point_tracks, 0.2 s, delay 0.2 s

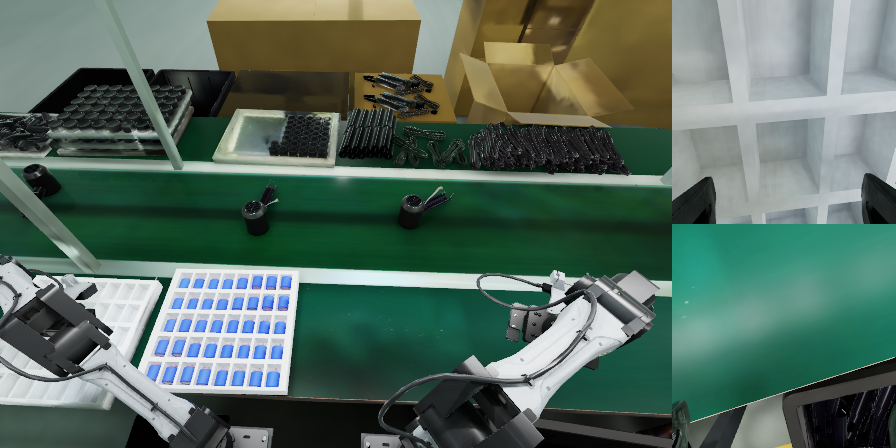R 388 221 651, 10 42 90, 93 29 -24, 97. L -620 265 818, 11 68 73, 99 -3 -12, 74. Camera 853, 0 -65 -76
0: (569.7, 330.3, 0.543)
1: (505.4, 327.7, 0.665)
2: (570.4, 350.5, 0.636)
10: (43.5, 309.0, 0.731)
11: (97.7, 333.6, 0.813)
12: (63.1, 333.3, 0.824)

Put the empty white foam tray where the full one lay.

0: (569.6, 330.3, 0.543)
1: (505.0, 327.5, 0.665)
2: (570.5, 350.4, 0.637)
10: (31.0, 303.1, 0.677)
11: (92.9, 329.6, 0.764)
12: (42.9, 327.5, 0.770)
